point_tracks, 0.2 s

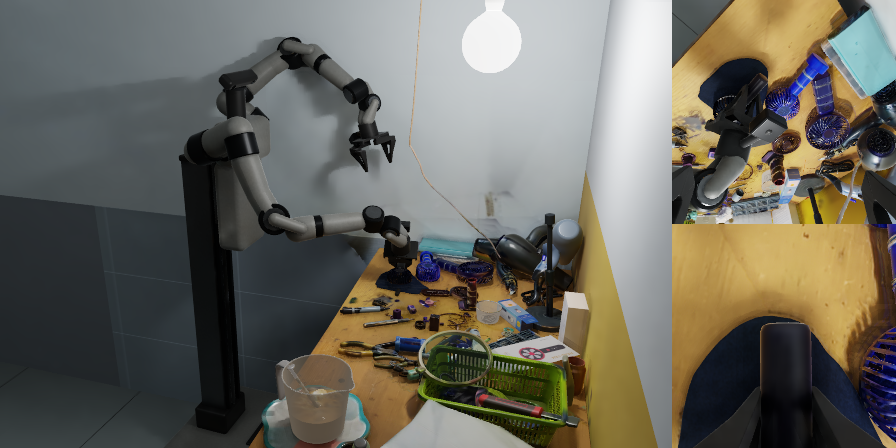R 205 132 1907, 9 64 76, 98 6 -17, 25. L 133 -191 1923, 28 93 24, 84 -36 40, 89. Camera 819, 0 -94 -34
0: (400.8, 242.4, 1.816)
1: (394.1, 265.6, 1.911)
2: (408.4, 266.6, 1.904)
10: (367.7, 127.2, 1.894)
11: (391.8, 158.4, 1.945)
12: (363.6, 169.4, 1.902)

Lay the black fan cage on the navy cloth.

0: (400.4, 246.3, 1.819)
1: (397.7, 269.5, 1.912)
2: (404.1, 270.0, 1.909)
